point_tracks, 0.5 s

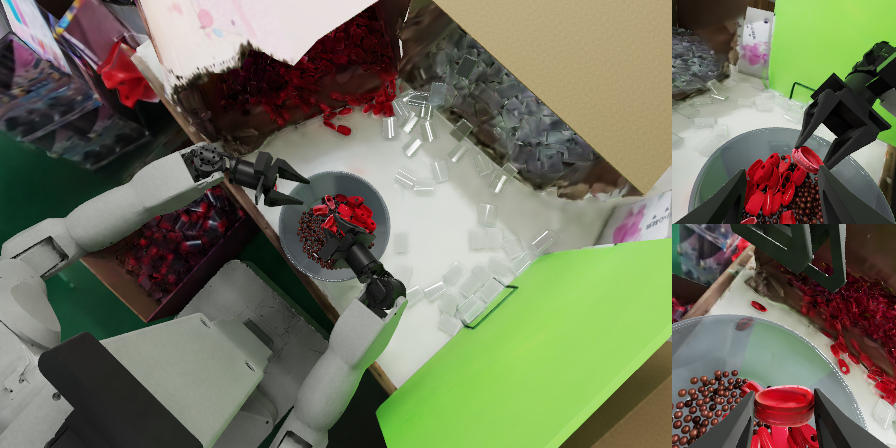R -8 1 1065, -55 -68 49, 59 -73 -35, 39. L -76 -72 1027, 95 30 6, -27 92 -30, 49. Camera 1225, -1 -11 -99
0: (362.7, 262.1, 1.006)
1: (324.9, 233.8, 1.075)
2: (340.0, 215.0, 1.054)
10: (249.1, 174.9, 1.020)
11: (296.8, 205.5, 1.017)
12: (305.9, 177.6, 1.038)

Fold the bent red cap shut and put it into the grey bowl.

0: (353.5, 261.2, 1.019)
1: (320.4, 235.0, 1.098)
2: (332.9, 219.5, 1.086)
10: (225.2, 182.6, 1.017)
11: (277.4, 205.6, 1.017)
12: (282.1, 176.4, 1.037)
